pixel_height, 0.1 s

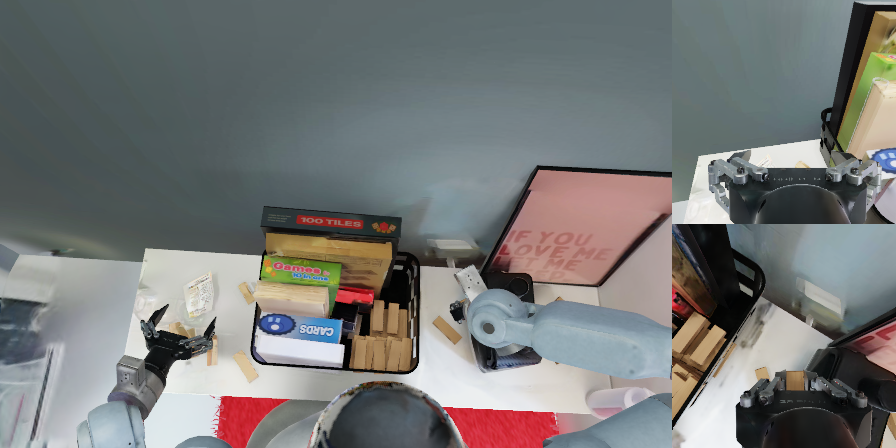R 282 1143 273, 5 95 31, 89 -19 42, 24. L -298 1064 236, 22 56 80, 97 -1 -26, 104. Camera 1284, 0 93 37, 100 0 0

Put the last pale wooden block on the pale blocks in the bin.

R450295186503512503489
